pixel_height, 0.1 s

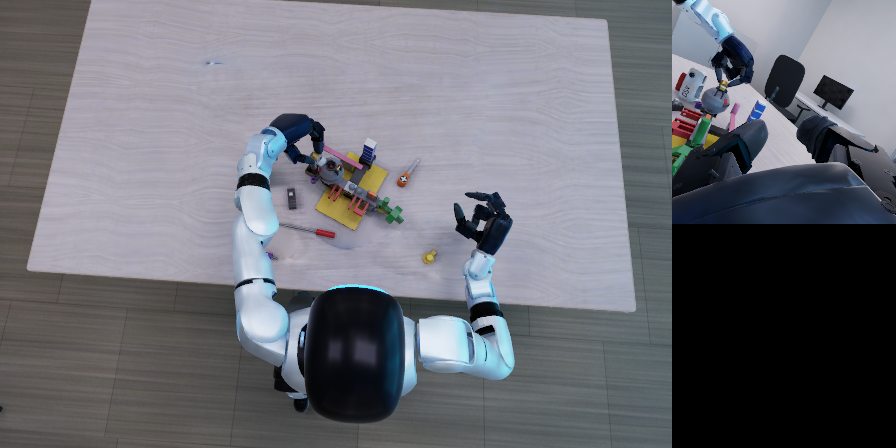R 265 806 241, -75 -13 65, 62 -50 61, 23, tips -17 75 127, -15 104 125, -51 51 53. L -51 867 366, 41 85 -33, 55 6 83, 17, tips 1 71 125, 2 94 130, 43 43 56. Camera 996, 0 97 23, 100 0 0

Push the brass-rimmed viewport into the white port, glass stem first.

R463200190500500500505t500501500i500500500m500500500 L314156127500500500483i500500500m500500500
